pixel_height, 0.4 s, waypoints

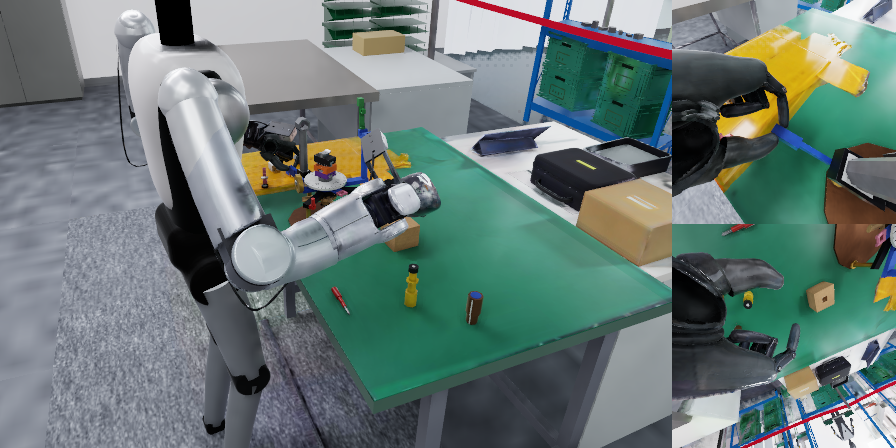R 131 524 1015, -19 70 69, 89 -17 42, 50, tips 80 126 74, 41 142 147, 26 99 68, 2 107 72, -20 113 68. L -135 689 1502, 40 80 -46, -84 11 -54, 11, tips 45 -127 77, 7 -122 142, -8 -97 68, -29 -99 69, -49 -97 67. Camera 768, 0 51 86, 100 0 0

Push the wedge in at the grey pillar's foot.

R397194245500500500503t499501499i500500500m500500500r500500500 L292168080500500500489t500500500l500500500
